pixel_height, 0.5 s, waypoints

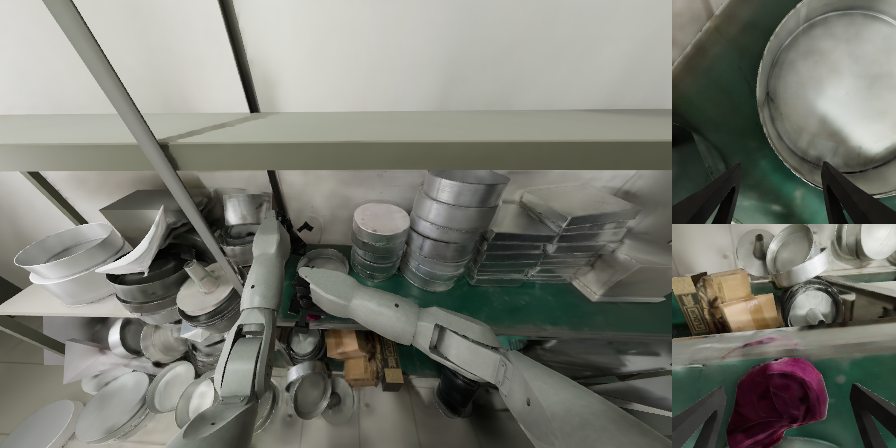R -103 688 367, -1 100 2, -99 -1 13, 89. L -172 598 610, 24 94 22, 61 3 -79, 59. Base. Camera 730, -1 60 80, 100 1 0

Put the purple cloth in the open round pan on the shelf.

R312313041500500499501 L300250132500500500501 B500500500
